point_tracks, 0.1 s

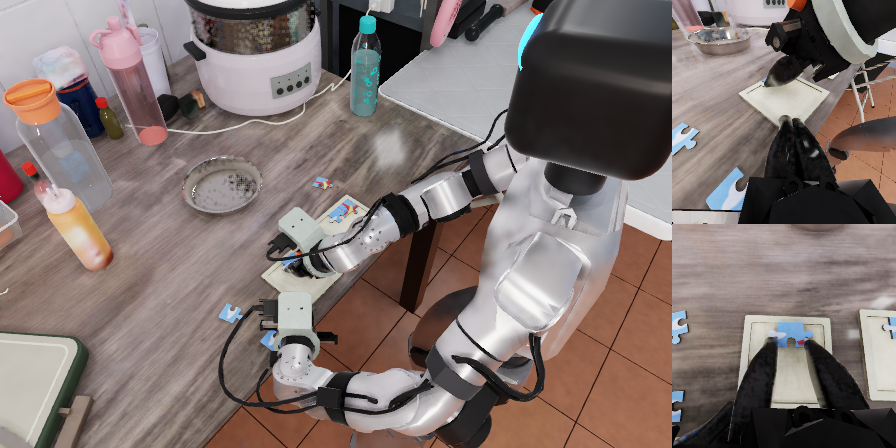R -70 70 865, -49 14 86, 66 -59 47, 28. L -57 139 812, 2 -47 88, 100 0 -2, 0. Camera 741, 0 -63 -78
0: (329.1, 256.4, 0.762)
1: (288.6, 270.0, 0.854)
2: (306.8, 253.7, 0.876)
10: (296.4, 354.3, 0.706)
11: (309.0, 304.5, 0.811)
12: (297.4, 304.4, 0.812)

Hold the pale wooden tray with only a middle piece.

0: (326.6, 260.8, 0.764)
1: (288.7, 271.8, 0.859)
2: (304.8, 258.2, 0.878)
10: (295.9, 357.0, 0.712)
11: (308.4, 307.2, 0.818)
12: (296.9, 307.1, 0.818)
